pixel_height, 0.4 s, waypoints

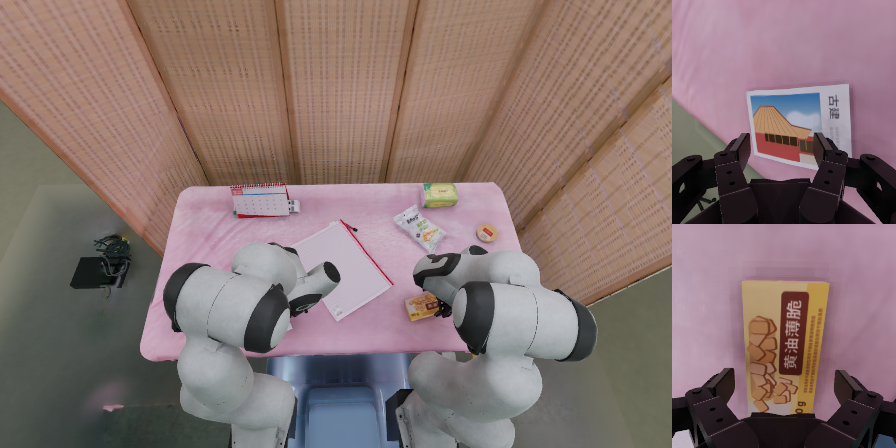R 340 1203 424, -19 98 -6, 30 0 -95, 85. L -193 1204 365, -59 79 -17, 75 61 25, 57. Camera 1256, 1 85 52, 100 -1 0

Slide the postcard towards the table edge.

R431302054500500500499 L271314032496502503501
